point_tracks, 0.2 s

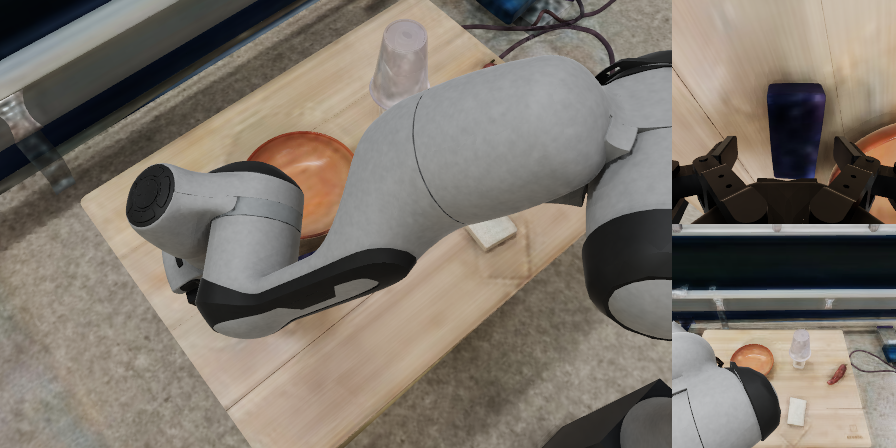R -83 79 892, 33 33 88, -35 -82 44, 85. Camera 890, -2 -46 -89
0: (243.7, 253.6, 0.786)
1: (291.9, 307.3, 0.869)
2: (270.2, 247.2, 0.915)

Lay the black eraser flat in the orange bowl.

0: (240.8, 252.8, 0.791)
1: (289.7, 305.4, 0.875)
2: (267.2, 246.0, 0.921)
